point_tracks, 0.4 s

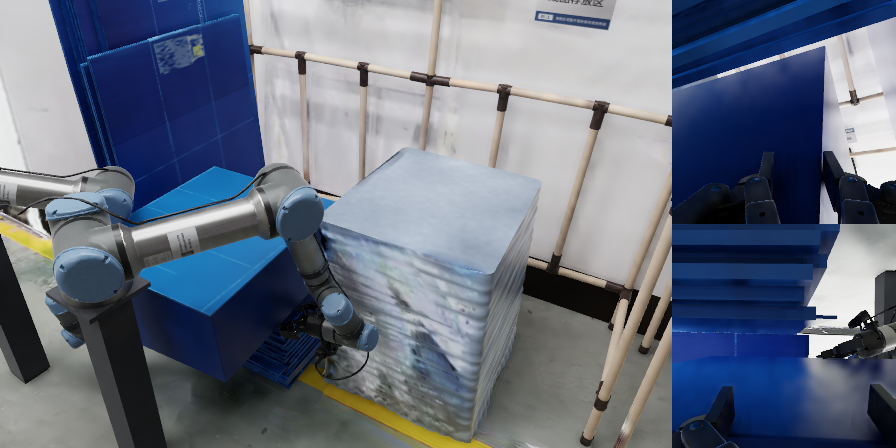R -157 277 1685, -80 -10 60, -57 46 -68, 87. L -586 173 1819, 71 -57 42, -70 -62 34, 36. Camera 1463, 1 -84 -54
0: (314.9, 323.5, 1.613)
1: (295.2, 305.3, 1.721)
2: (272.9, 325.6, 1.649)
10: (125.0, 299.7, 1.768)
11: (151.9, 271.2, 1.828)
12: (161.9, 282.4, 1.809)

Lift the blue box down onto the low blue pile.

0: (315.7, 325.8, 1.619)
1: (296.0, 307.4, 1.727)
2: (273.8, 327.8, 1.654)
10: (126.9, 302.3, 1.771)
11: (153.4, 273.6, 1.830)
12: (163.5, 284.7, 1.811)
